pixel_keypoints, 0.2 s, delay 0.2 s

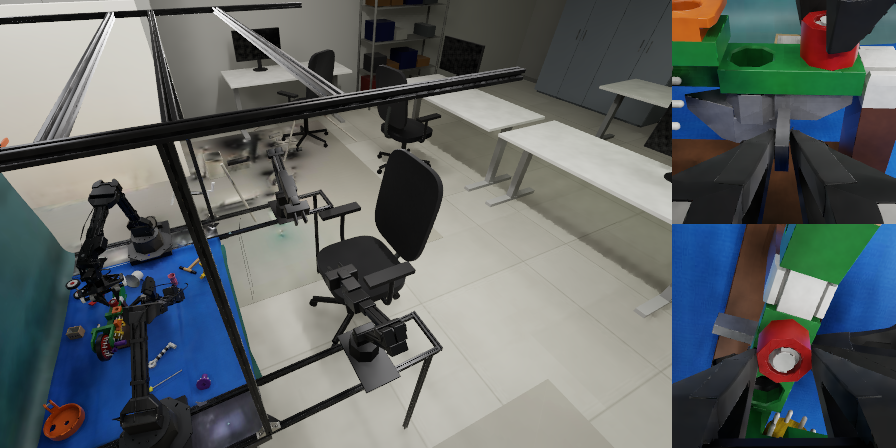R -876 303 1290, 3 78 62, 81 -38 44, 27. L -836 353 1318, -94 30 -15, -31 -60 74, 7. Camera 1182, 0 -77 -63

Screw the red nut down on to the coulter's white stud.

R264584501268620500287610504 L323616500293629497292633503
